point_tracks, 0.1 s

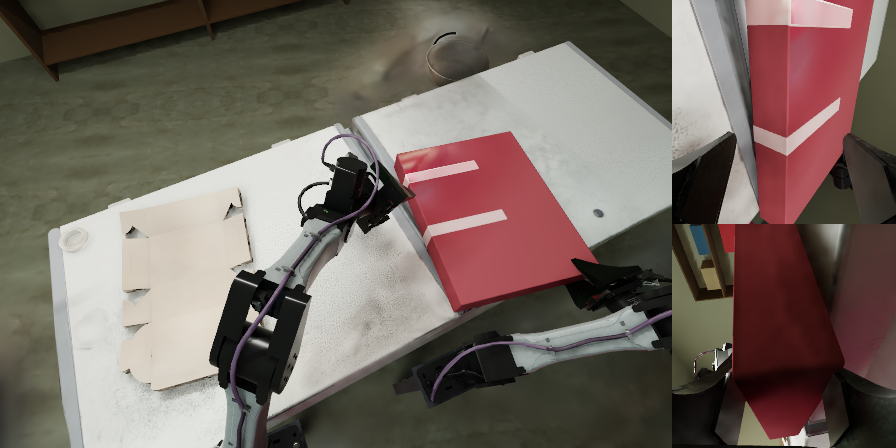R 535 103 796, -34 -73 59, 5 62 79, 56. L 135 -43 795, 62 -27 74, 54 -54 -65, 87. Camera 793, 0 -46 -89
0: (615.6, 316.5, 0.725)
1: (581.0, 260.5, 0.766)
2: (564.9, 277.8, 0.826)
10: (366.2, 218.6, 0.706)
11: (411.9, 190.7, 0.760)
12: (381.2, 217.8, 0.829)

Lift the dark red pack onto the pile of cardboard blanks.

0: (626.3, 312.0, 0.703)
1: (590.3, 257.2, 0.755)
2: (580.4, 265.9, 0.786)
10: (366.0, 219.0, 0.710)
11: (411.5, 191.6, 0.764)
12: (380.8, 218.8, 0.833)
